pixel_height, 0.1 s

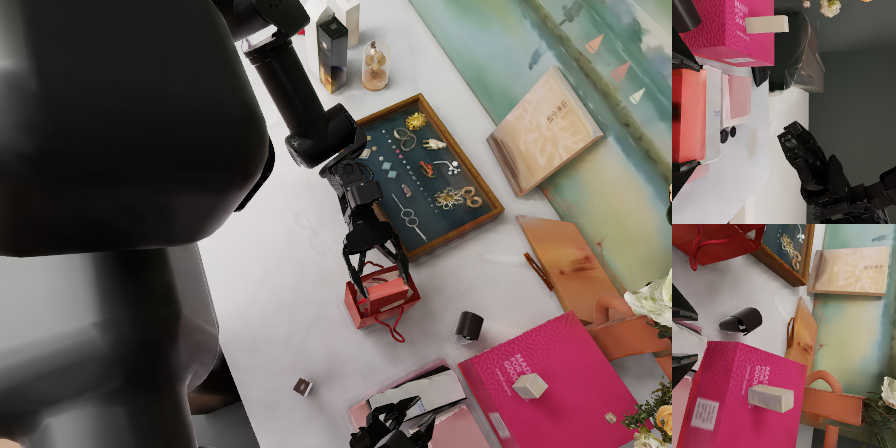R 125 732 -10, 65 53 55, 64 0 -77, 25. L 86 764 191, 32 20 -93, -95 -1 -33, 64. Camera 936, 0 93 38, 100 0 0

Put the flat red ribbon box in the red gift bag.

R419413204500500500501 L385291168509500503490
